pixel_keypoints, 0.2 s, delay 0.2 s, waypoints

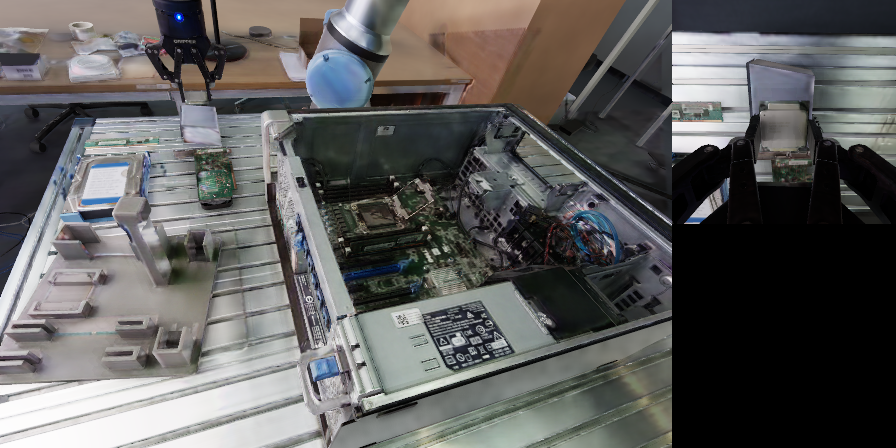R -283 -261 657, -12 68 72, 95 -14 29, 44. Camera 418, 12 -68 -72

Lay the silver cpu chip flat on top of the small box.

R351235535358327539370327521
